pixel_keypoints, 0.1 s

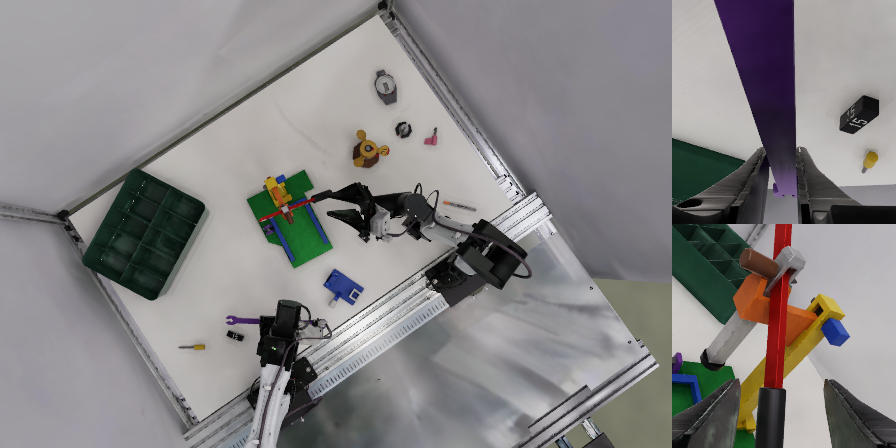R -9 -46 1211, -97 13 -18, -1 -85 -52, 49. L -188 262 1309, -18 -8 98, -2 100 7, 14. Camera 1425, 0 -8 -100

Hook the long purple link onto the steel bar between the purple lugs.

R542464500497492501496452498 L428668490431647492429638491
